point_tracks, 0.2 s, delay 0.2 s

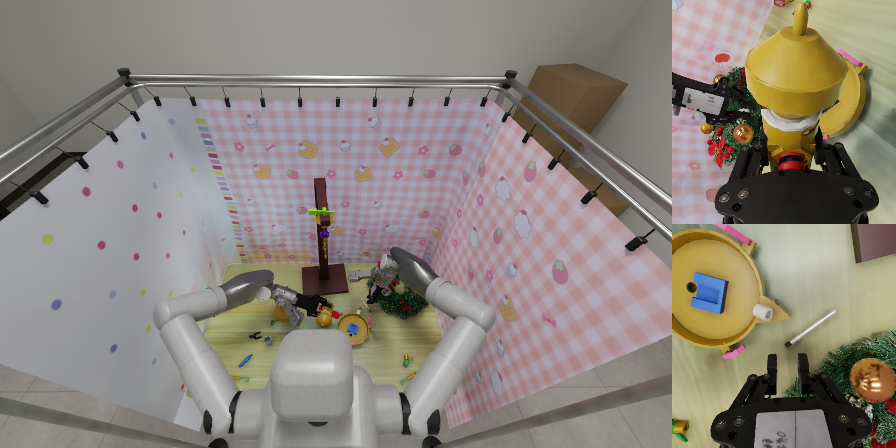R 145 325 1157, -28 70 66, 10 -67 74, 19. L -41 341 1058, 89 39 21, -44 87 22, 36. Camera 1173, 1 -69 -72
0: (380.2, 283.9, 1.078)
1: (369.4, 302.9, 1.143)
2: (369.5, 295.1, 1.172)
10: (297.7, 299.8, 1.033)
11: (322.6, 315.5, 1.065)
12: (328.7, 304.2, 1.052)

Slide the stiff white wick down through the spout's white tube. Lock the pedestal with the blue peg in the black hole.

0: (379.3, 283.9, 1.078)
1: (368.8, 303.1, 1.142)
2: (368.8, 295.0, 1.172)
10: (307.6, 304.4, 1.033)
11: (332.2, 321.6, 1.053)
12: (337.1, 311.2, 1.057)
